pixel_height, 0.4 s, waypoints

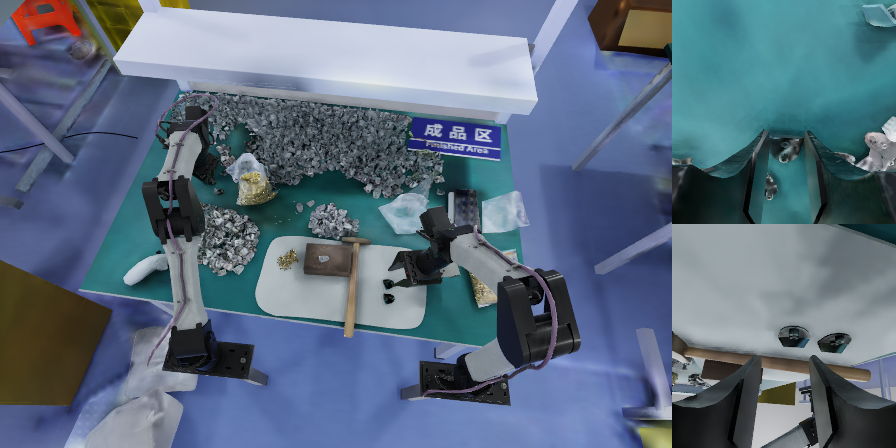R 169 891 311, -31 95 0, 17 6 -98, 39. L -396 921 646, -37 91 19, 46 0 89, 29. Camera 929, 1 89 46, 100 -1 0

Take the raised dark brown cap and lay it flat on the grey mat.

R397268069513500503501 L200164066507500501490
